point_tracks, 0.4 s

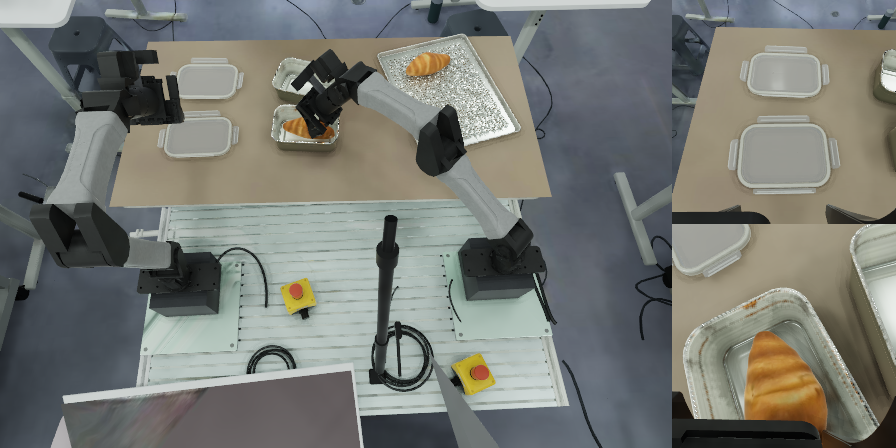R -51 -268 1140, -57 19 80, 46 -74 50, 55. L -403 -251 958, 0 -35 94, 100 -4 -1, 74. Camera 979, -1 -40 -92
0: (342.9, 112.0, 1.044)
1: (311.6, 137.6, 1.122)
2: (324.3, 121.2, 1.159)
10: (143.9, 124.2, 0.846)
11: (185.9, 117.2, 0.957)
12: (146.5, 118.9, 0.958)

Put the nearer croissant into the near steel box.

0: (341.1, 112.0, 1.049)
1: (307.9, 138.4, 1.123)
2: (324.0, 117.5, 1.167)
10: (144.0, 124.3, 0.846)
11: (186.0, 117.3, 0.958)
12: (146.6, 119.0, 0.959)
